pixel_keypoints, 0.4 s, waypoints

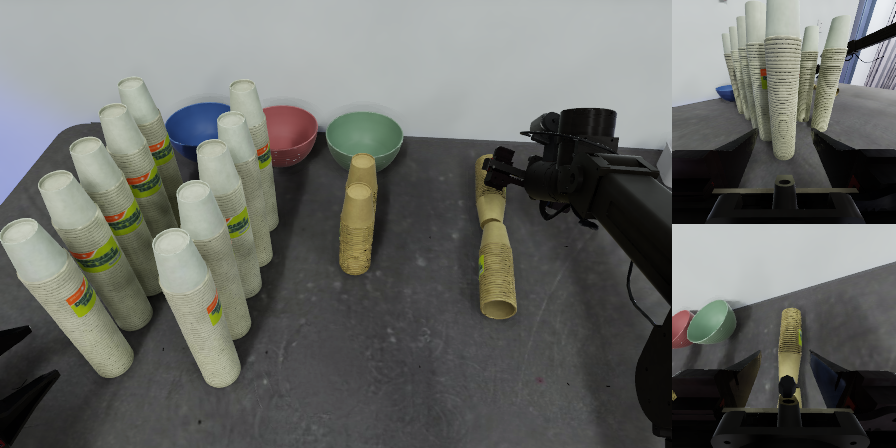R 285 -70 759, -12 -11 99, 94 30 15, 67. L -352 154 547, 70 -44 56, 71 51 -48, 76. Camera 607, 0 -68 -73

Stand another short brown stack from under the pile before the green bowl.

R721440517658424516701451513 L108801500219740498184657502
